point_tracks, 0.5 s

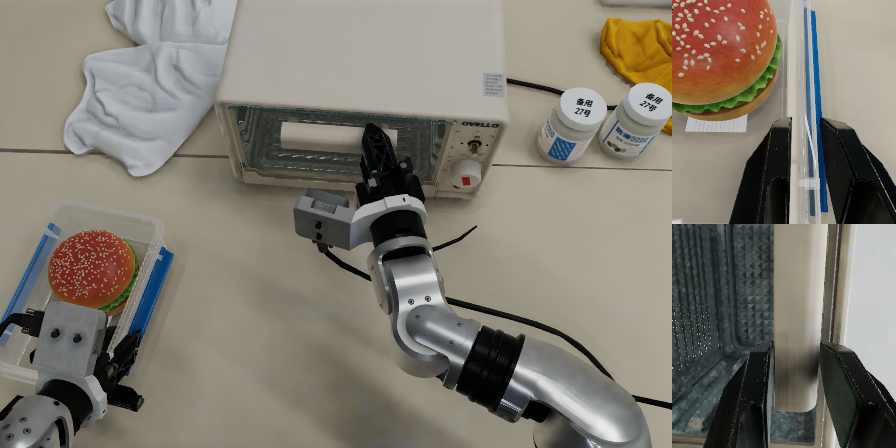R 36 -85 613, -19 -83 53, 0 -54 -84, 24. L -220 117 625, 19 -40 89, 97 20 -12, 16. Camera 654, 0 -45 -89
0: (399.3, 240.0, 0.550)
1: (369.9, 155.5, 0.632)
2: (372.2, 127.2, 0.595)
10: (55.8, 414.1, 0.518)
11: (141.8, 339.1, 0.623)
12: (110.3, 331.5, 0.628)

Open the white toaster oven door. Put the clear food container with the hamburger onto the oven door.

0: (393.0, 306.2, 0.554)
1: (366.6, 200.5, 0.618)
2: (368.1, 185.5, 0.588)
10: (39.6, 409.4, 0.493)
11: (124.4, 330.1, 0.599)
12: (105.8, 325.8, 0.601)
